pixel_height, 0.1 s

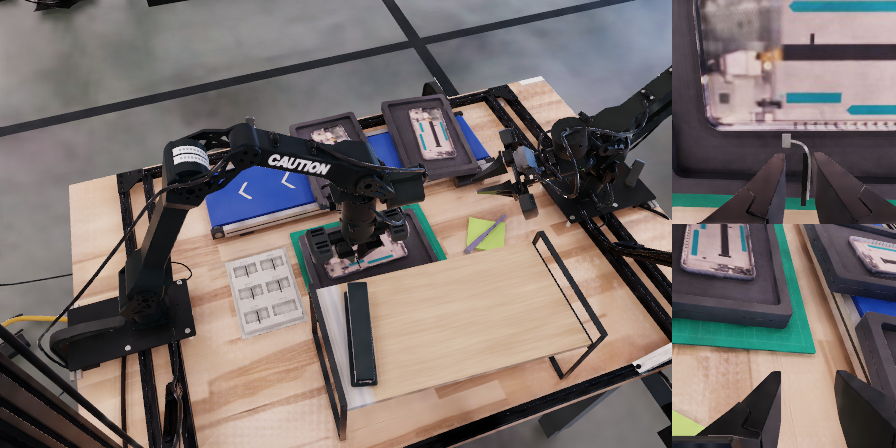R 290 793 692, -89 45 0, -15 -30 94, 23. L 36 820 536, 0 100 -1, 95 0 32, 11. Camera 894, 0 80 60, 100 0 0

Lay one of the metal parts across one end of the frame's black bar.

R481185100500500500499 L372245074501499500489
